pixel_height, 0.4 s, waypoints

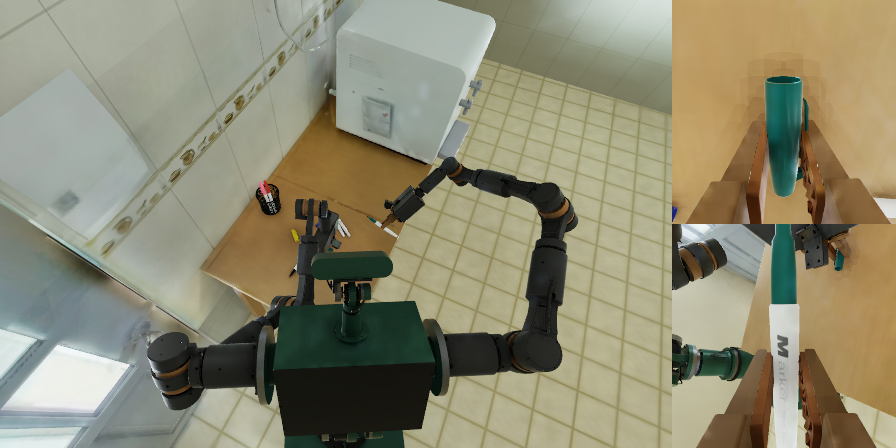R 170 1003 568, -68 59 -43, 11 66 74, 10. L -27 1173 565, 0 100 1, -37 1 -93, 12. Camera 1204, 1 87 49, 100 -1 0

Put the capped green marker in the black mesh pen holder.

R384225200500500500490 L338233118551513493488
